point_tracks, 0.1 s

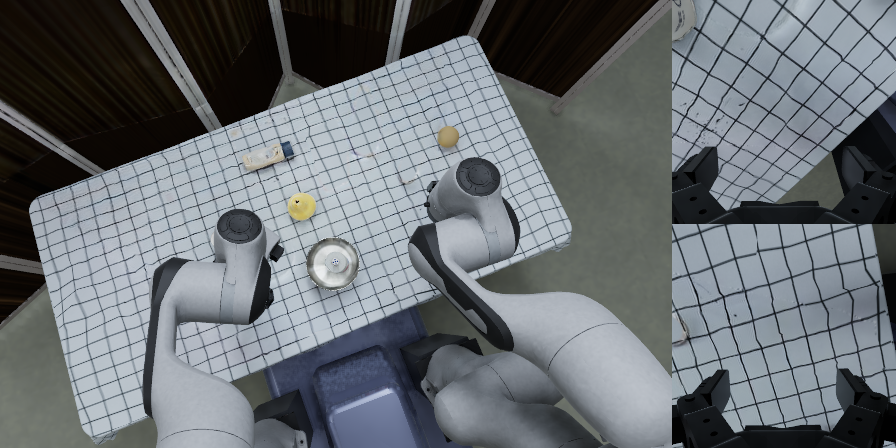R 222 -8 1022, 0 20 98, 11 97 -20, 74. L -206 150 985, -17 45 88, 84 53 -11, 85. Camera 1199, 0 -21 -98
0: (445.8, 208.1, 0.904)
1: (429.9, 200.9, 1.031)
2: (436.0, 240.7, 1.012)
10: (241.8, 272.7, 0.880)
11: (262.2, 305.1, 0.979)
12: (223.4, 279.2, 0.990)

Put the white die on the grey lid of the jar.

10: (243.3, 273.7, 0.878)
11: (263.8, 305.7, 0.977)
12: (225.0, 279.6, 0.989)
